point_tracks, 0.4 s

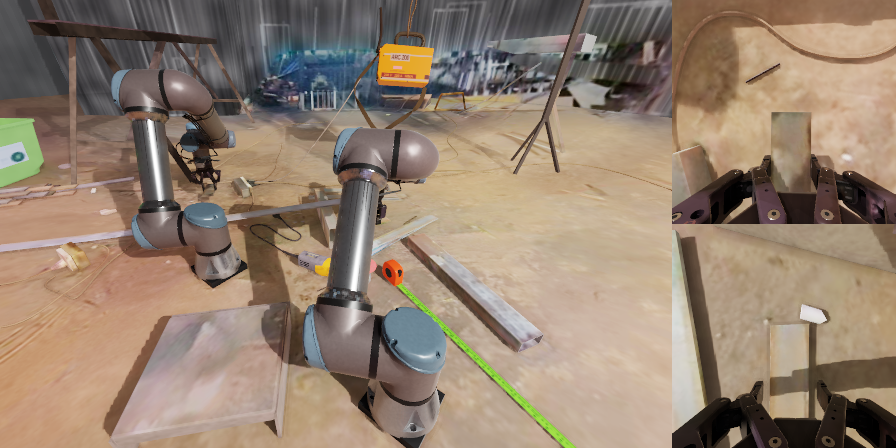R 168 -20 1310, 0 86 51, -44 -46 77, 69. L -643 -180 1489, 0 86 51, -98 11 -18, 50. Camera 670, 0 -86 -51
0: (375.3, 195.0, 1.249)
1: (379.0, 224.0, 1.276)
2: (368.3, 215.2, 1.345)
10: (204.1, 166.0, 1.428)
11: (202.2, 189.3, 1.483)
12: (216.8, 188.1, 1.495)

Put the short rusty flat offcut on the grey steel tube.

0: (375.0, 196.6, 1.252)
1: (378.5, 225.3, 1.280)
2: (368.2, 216.8, 1.346)
10: (204.2, 166.0, 1.428)
11: (206.5, 188.9, 1.486)
12: (212.6, 188.4, 1.492)
